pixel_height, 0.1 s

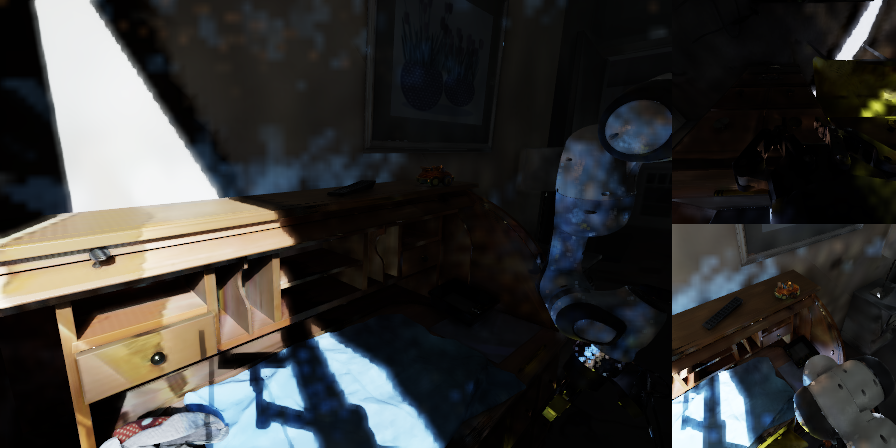R 511 598 659, -23 94 25, -77 -2 -64, 54. Camera 722, 0 22 98, 100 1 0

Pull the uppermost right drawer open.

R552407122502500500501
